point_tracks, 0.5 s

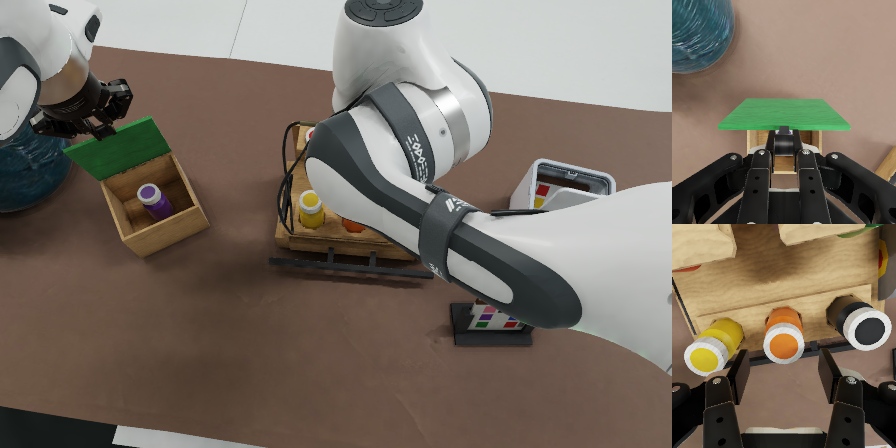R 36 -46 686, -2 43 90, 96 26 -10, 58. L -352 -143 649, -16 18 97, 87 -44 23, 19. Camera 777, 1 -42 -91
0: (364.2, 152.0, 0.577)
1: (334.9, 189.3, 0.690)
2: (382.4, 201.6, 0.682)
10: (67.3, 90.9, 0.533)
11: (115.5, 124.4, 0.654)
12: (90.0, 134.5, 0.645)

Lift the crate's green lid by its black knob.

0: (364.2, 152.0, 0.578)
1: (334.5, 189.2, 0.690)
2: (382.7, 201.7, 0.682)
10: (56.8, 43.3, 0.560)
11: (100.7, 87.7, 0.678)
12: (87.9, 92.3, 0.674)
